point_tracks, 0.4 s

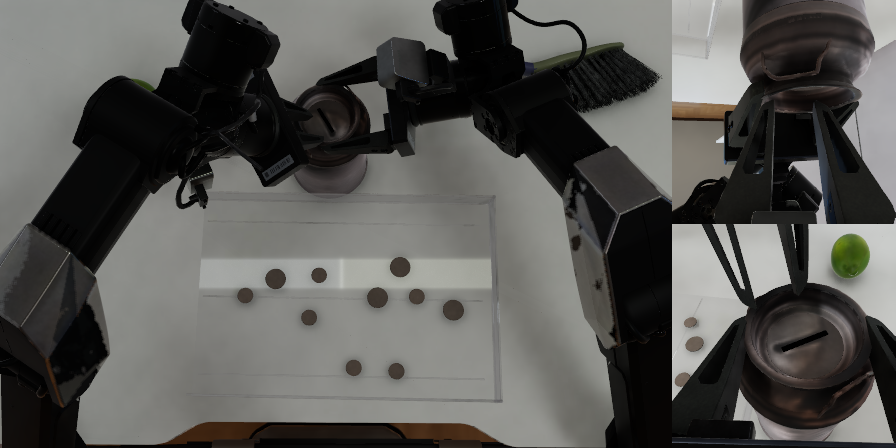R -4 -116 775, -96 16 24, -10 -97 24, 70. L -29 -99 750, 54 -8 84, -41 -90 18, 26. Camera 876, -1 -25 -97
0: (444.0, 92.1, 0.747)
1: (336.0, 154.3, 0.764)
2: (327.7, 75.9, 0.786)
10: (230.7, 123.6, 0.650)
11: (298.6, 108.6, 0.754)
12: (316.4, 147.4, 0.746)

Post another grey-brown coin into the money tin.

0: (444.1, 92.1, 0.747)
1: (335.5, 149.4, 0.766)
2: (328.3, 80.5, 0.784)
10: (226.6, 144.7, 0.627)
11: (298.0, 130.0, 0.733)
12: (305.3, 179.2, 0.729)
